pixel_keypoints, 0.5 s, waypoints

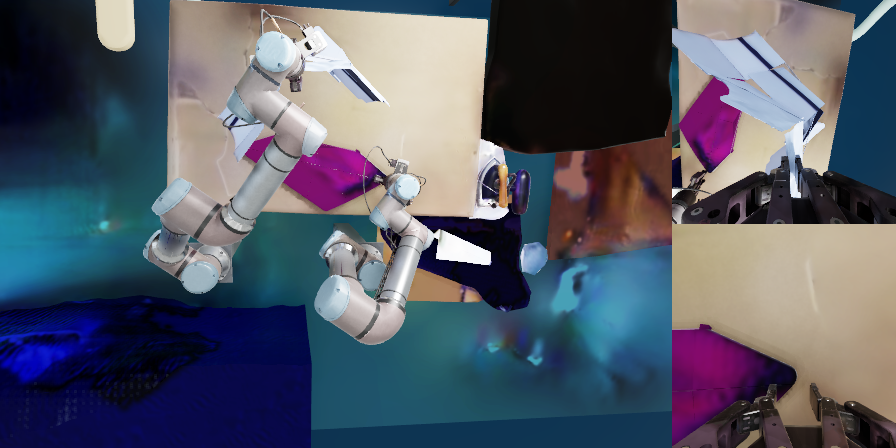R 198 -165 1671, -10 -15 98, 96 25 14, 42. L -102 -420 1164, 8 -23 97, -7 -97 -23, 9. Camera 1956, 11 15 -98

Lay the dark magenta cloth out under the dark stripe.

R557438517544433516556437515 L455261500462263501463275499
